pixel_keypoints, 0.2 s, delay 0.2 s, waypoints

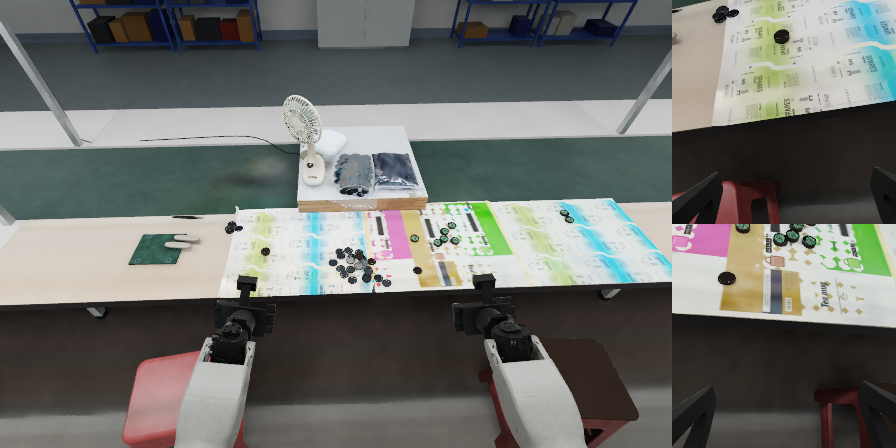R 349 205 836, 7 -13 99, 99 -13 -9, 89. L -218 210 839, -7 -13 99, 99 13 9, 89. Base. Camera 900, 0 -69 -72

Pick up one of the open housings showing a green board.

L404654500435627499395620500 B519505500
